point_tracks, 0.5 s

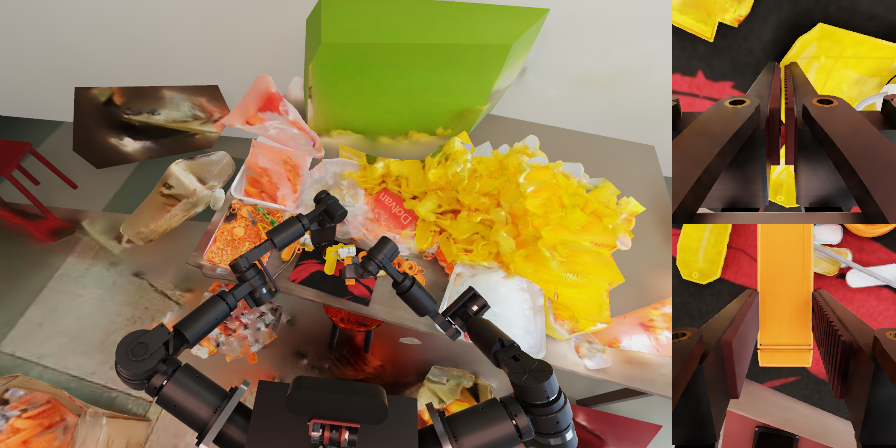R 53 188 1335, -11 19 98, 99 1 11, 31. L -52 116 1440, -2 55 83, 95 -24 19, 2. Camera 1295, 2 -55 -84
0: (355.6, 273.1, 1.217)
1: (343.6, 275.1, 1.332)
2: (357.3, 275.0, 1.337)
10: (322.6, 237.6, 1.340)
11: (325.4, 252.6, 1.442)
12: (320.2, 254.0, 1.438)

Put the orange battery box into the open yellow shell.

0: (336.1, 256.9, 1.263)
1: (328.1, 258.8, 1.380)
2: (339.6, 260.8, 1.381)
10: (322.4, 237.9, 1.342)
11: (324.9, 252.9, 1.444)
12: (320.1, 254.2, 1.440)
